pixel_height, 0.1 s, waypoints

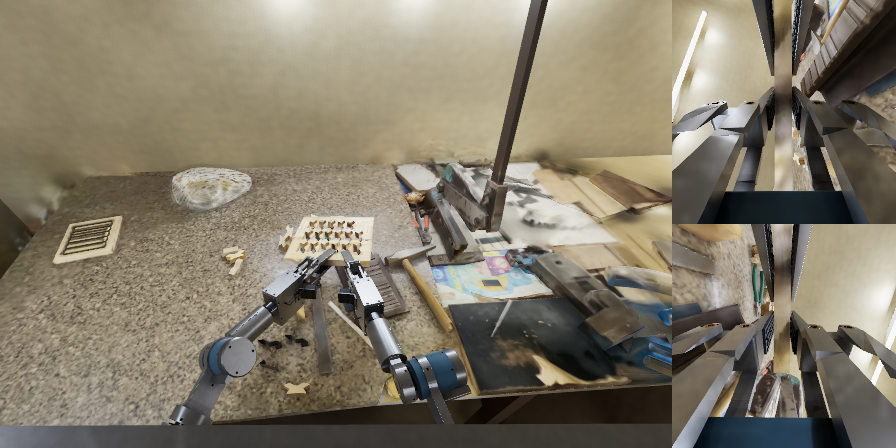R 25 636 509, -22 29 93, -6 -96 28, 18. L -18 643 520, 55 21 81, 6 96 -29, 18. Base. Camera 806, 0 71 71, 100 0 0

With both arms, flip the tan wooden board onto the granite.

R348258178494503499482 L331256171495503499482 B499501500
